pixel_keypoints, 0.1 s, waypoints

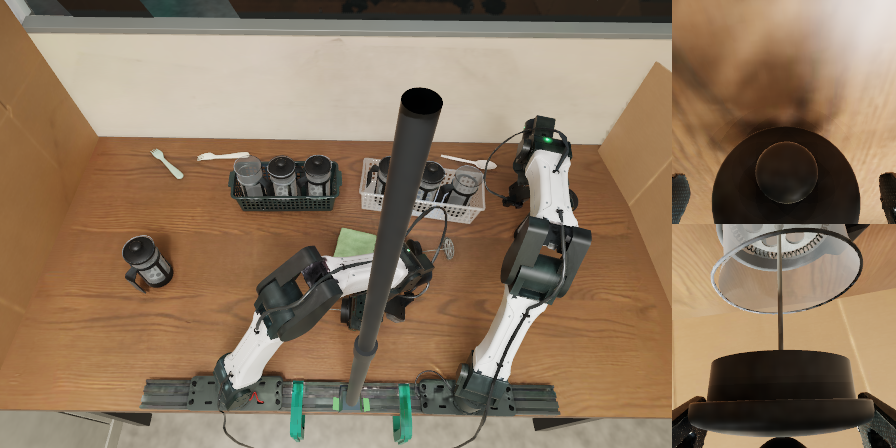R 530 -60 953, 73 35 59, 7 -90 44, 71. L 45 202 971, -36 46 81, -11 84 -53, 91. Camera 979, 1 -53 -85

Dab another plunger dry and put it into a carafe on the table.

R696439550719485552715460536 L538605508514666505518595508
